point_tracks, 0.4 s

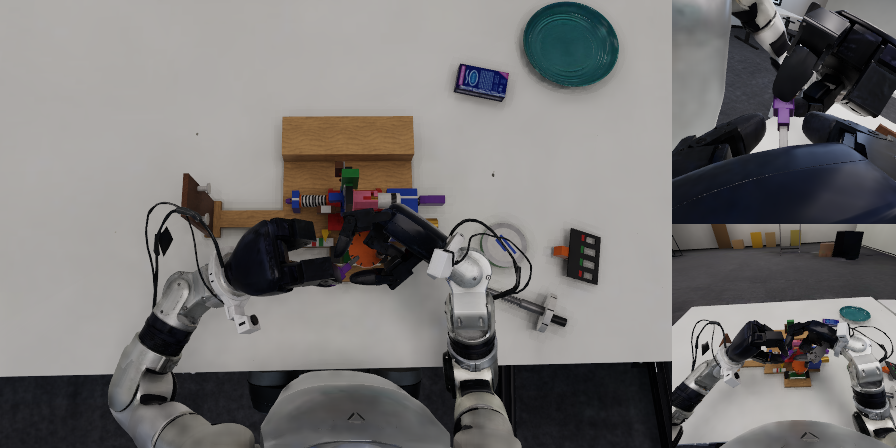R 15 53 624, -83 55 4, -55 -82 -14, 27, tips -20 63 119, -20 106 119, -53 46 56. L -3 64 613, 88 12 45, 47 -18 -87, 11, tips 5 74 121, 11 102 120, 51 52 62. Camera 832, 0 -22 -98
0: (426.7, 213.2, 0.619)
1: (358.1, 280.1, 0.627)
2: (337.8, 250.2, 0.620)
3: (-0.020, 0.063, 0.119)
4: (-0.020, 0.106, 0.119)
5: (-0.053, 0.046, 0.056)
10: (241.2, 267.0, 0.559)
11: (339.8, 273.9, 0.600)
12: (328.2, 276.0, 0.627)
13: (0.005, 0.074, 0.121)
14: (0.011, 0.102, 0.120)
15: (0.051, 0.052, 0.062)

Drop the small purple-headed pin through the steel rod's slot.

0: (424.8, 213.0, 0.620)
1: (351.1, 272.1, 0.626)
2: (342.4, 259.5, 0.623)
3: (-0.019, 0.068, 0.118)
4: (-0.019, 0.102, 0.118)
10: (241.3, 267.2, 0.559)
11: (337.7, 274.4, 0.604)
12: (330.3, 275.8, 0.622)
